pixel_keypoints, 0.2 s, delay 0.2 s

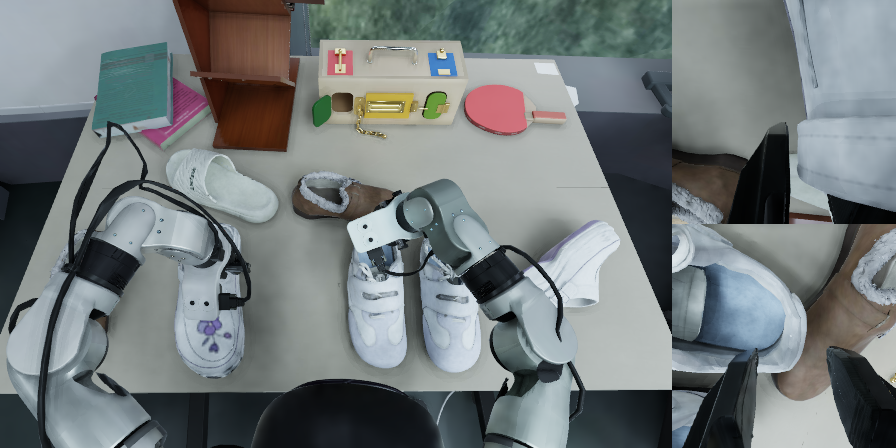R 77 8 642, -32 19 93, -39 -92 6, 38. L -169 75 612, 11 34 94, -99 -4 13, 15. Camera 688, 0 -47 -88

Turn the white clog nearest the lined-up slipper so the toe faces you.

R581484500551528500539486500 L371538510398566507409568510
